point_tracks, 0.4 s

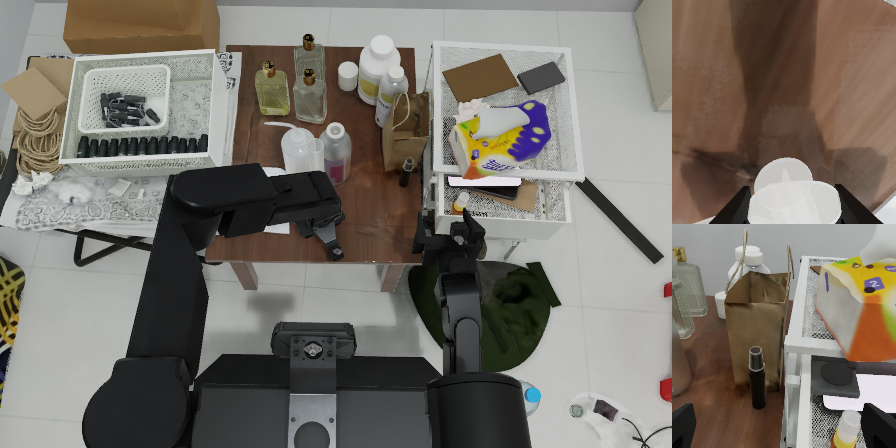R 207 -16 1111, -8 -85 52, 100 -7 3, 84. L -47 -4 1302, -10 19 98, -91 39 -17, 40. Camera 1233, 1 -36 -93
0: (453.9, 271.2, 1.049)
1: (415.8, 217.9, 1.110)
2: (469.2, 214.0, 1.113)
10: (319.4, 211.3, 1.184)
11: (303.3, 227.6, 1.296)
12: (327.5, 217.3, 1.307)

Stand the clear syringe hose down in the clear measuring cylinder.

0: (453.8, 271.1, 1.049)
1: (415.9, 217.9, 1.110)
2: (468.9, 213.9, 1.112)
10: (300.4, 200.2, 1.082)
11: (304.2, 222.2, 1.197)
12: (320.5, 212.0, 1.197)
